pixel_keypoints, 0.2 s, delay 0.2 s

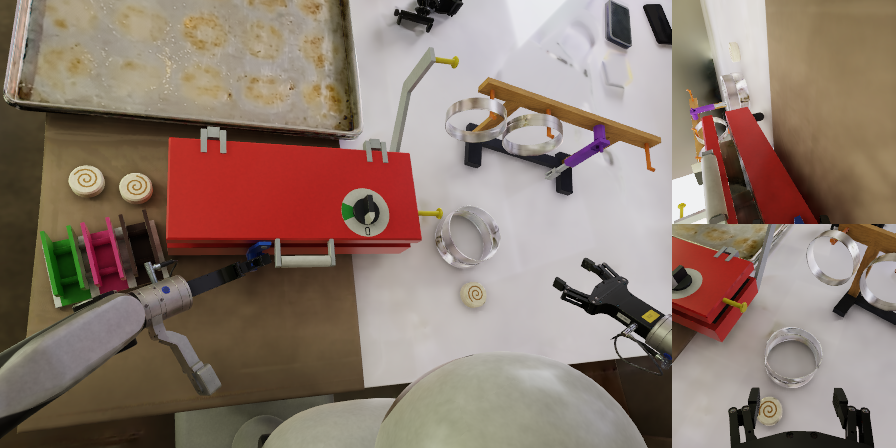R 410 88 785, -55 -51 66, 84 -39 39, 69. L -145 71 808, 68 -26 69, -63 27 72, 56. Camera 864, 29 -31 -91

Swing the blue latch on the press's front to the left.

L357596500411565490426555510
